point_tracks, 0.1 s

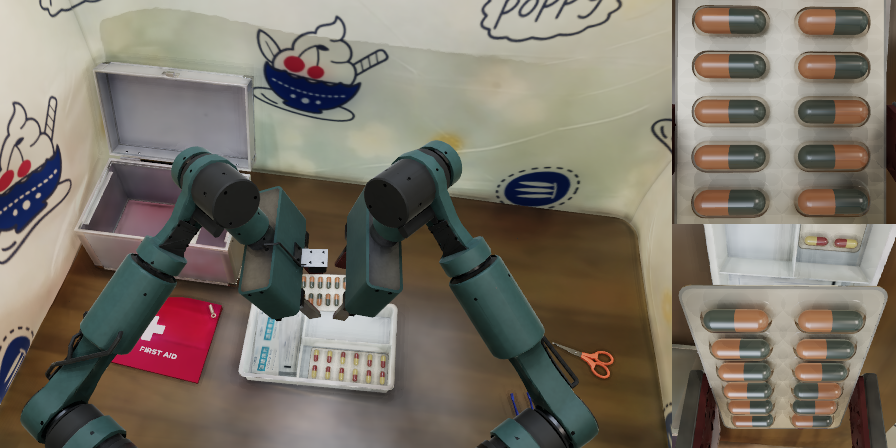R 9 88 846, -34 53 78, -3 82 -57, 73. L -33 94 858, 42 54 73, -3 81 -58, 58. Camera 924, 0 -58 -82
0: (376.7, 243.4, 0.753)
1: (343.5, 258.5, 0.873)
2: (341.8, 317.4, 0.819)
10: (270.0, 246.8, 0.771)
11: (311.1, 315.5, 0.835)
12: (314.2, 267.0, 0.881)

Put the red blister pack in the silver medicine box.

0: (382.5, 233.4, 0.733)
1: (347.5, 249.9, 0.853)
2: (345.9, 310.2, 0.799)
10: (270.0, 246.7, 0.771)
11: (311.2, 313.6, 0.837)
12: (314.1, 268.7, 0.879)
